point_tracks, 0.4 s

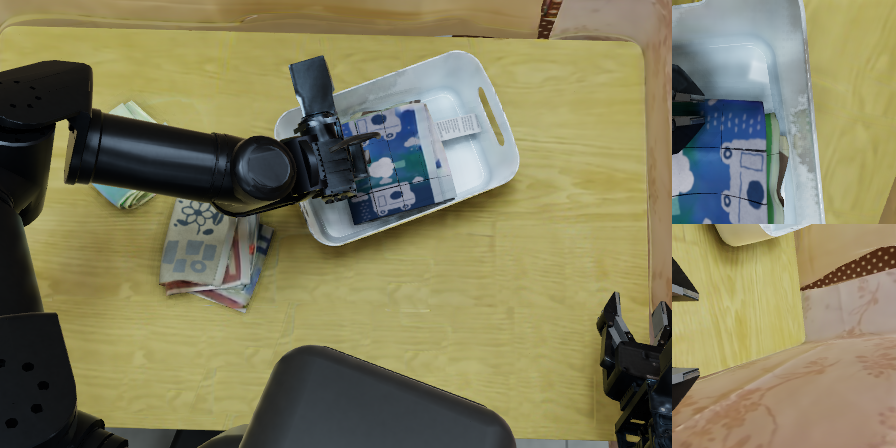R 368 105 977, 16 -70 70, 98 20 -2, 51. L 10 -79 1127, 10 0 99, 97 -24 -10, 11. Camera 1168, 0 -16 -99
0: (646.7, 392.5, 0.894)
1: (607.7, 303.9, 0.978)
2: (664.6, 315.8, 0.977)
10: (334.0, 162.2, 1.008)
11: (353.5, 165.6, 1.125)
12: (332.1, 171.0, 1.129)

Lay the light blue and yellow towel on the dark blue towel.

0: (646.7, 392.5, 0.894)
1: (607.8, 303.9, 0.978)
2: (664.4, 315.8, 0.977)
10: (324.1, 149.4, 0.944)
11: (352.8, 151.6, 1.060)
12: (316.8, 161.4, 1.066)
